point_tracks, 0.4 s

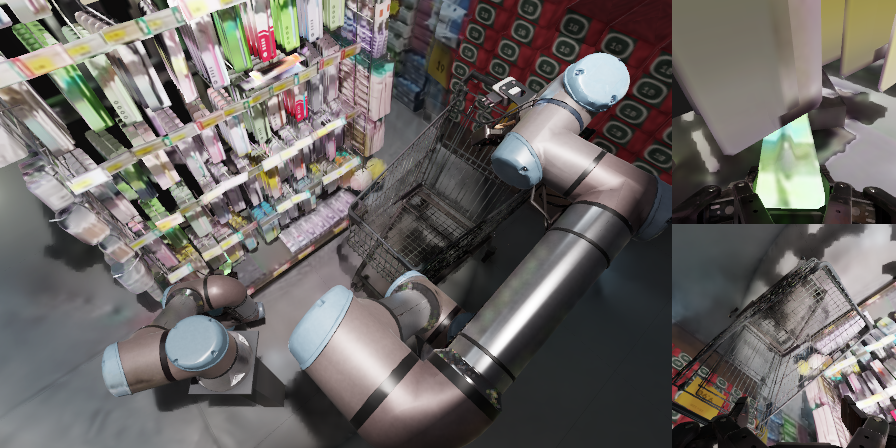R 360 -173 774, 3 5 100, -100 -1 3, 88. L -557 235 1753, -15 -38 91, 99 -1 16, 60. Camera 1797, -2 -54 -84
0: (525.9, 128.5, 0.655)
1: (522.9, 146.2, 0.773)
2: (473.7, 146.3, 0.776)
10: (221.8, 283.4, 1.643)
11: (233.5, 270.5, 1.760)
12: (217.0, 271.0, 1.747)

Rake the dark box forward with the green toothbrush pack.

10: (222.7, 283.3, 1.643)
11: (232.7, 270.5, 1.757)
12: (220.5, 270.6, 1.748)
